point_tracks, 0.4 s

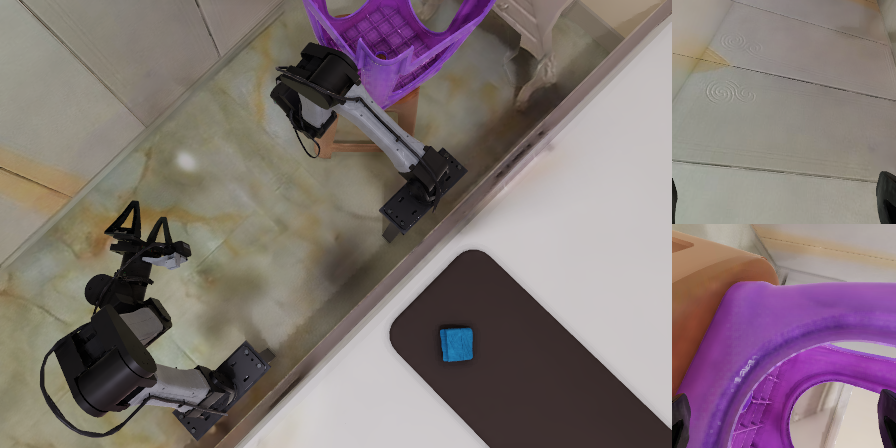R -47 -407 1298, 20 -82 54, -5 -56 -82, 96. L -383 -17 981, 13 -95 27, 21 29 93, 98. Camera 1747, 0 -17 -99
0: (308.7, 103.9, 1.233)
1: (320.6, 90.8, 1.346)
2: (317.0, 55.6, 1.251)
10: (134.6, 273.3, 0.948)
11: (164.6, 224.2, 1.035)
12: (131.2, 206.3, 0.926)

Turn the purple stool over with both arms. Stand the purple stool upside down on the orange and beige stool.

done
